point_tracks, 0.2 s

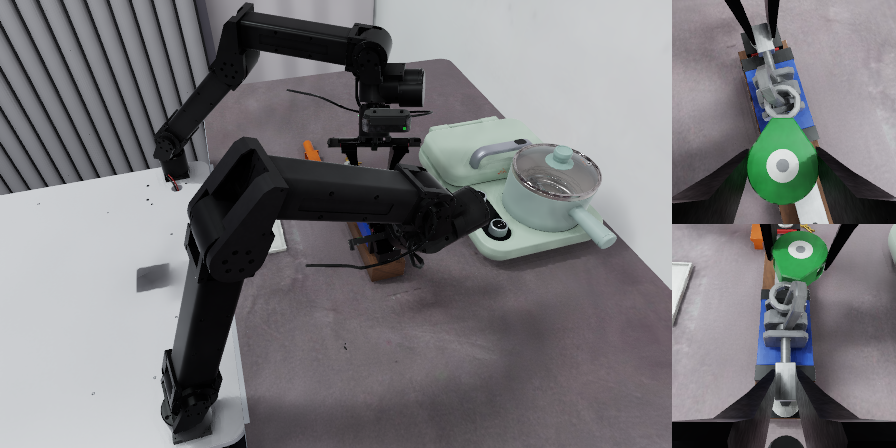R 90 13 800, -18 0 98, 96 -21 18, 15. L 71 -79 870, 0 96 28, -100 0 0, 50. Camera 687, -1 -70 -71
0: (411.3, 232.7, 0.682)
1: (378.1, 233.3, 0.796)
2: (397.0, 229.0, 0.803)
10: (374.4, 117.7, 0.837)
11: (354.9, 182.5, 0.870)
12: (391.6, 182.4, 0.870)

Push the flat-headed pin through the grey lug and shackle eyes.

0: (408.9, 229.4, 0.687)
1: (380.6, 229.4, 0.803)
2: (391.3, 227.0, 0.806)
10: (374.5, 117.9, 0.837)
11: (357.9, 182.7, 0.870)
12: (388.6, 182.6, 0.870)
